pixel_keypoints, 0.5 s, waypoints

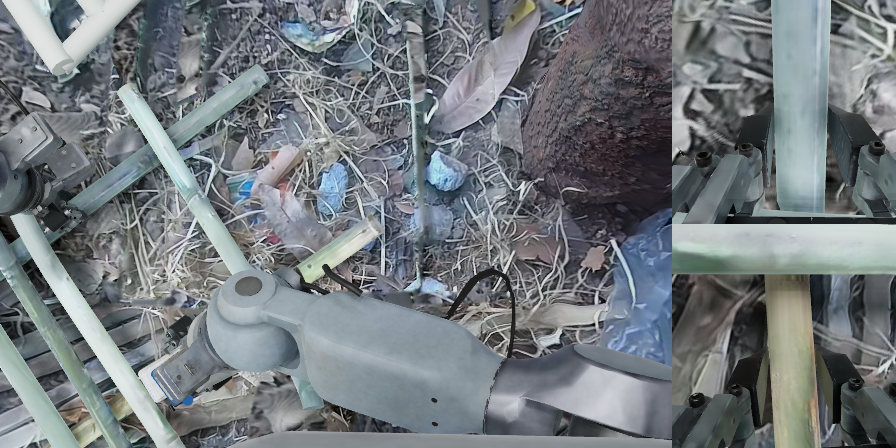R -199 179 1161, -41 27 87, -58 -82 -1, 32. L -339 -20 1209, 17 13 98, 62 75 -20, 31. Camera 1183, 0 -25 -97

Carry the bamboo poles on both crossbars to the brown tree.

R363645443340682448331662448 L183400444235438453226420447
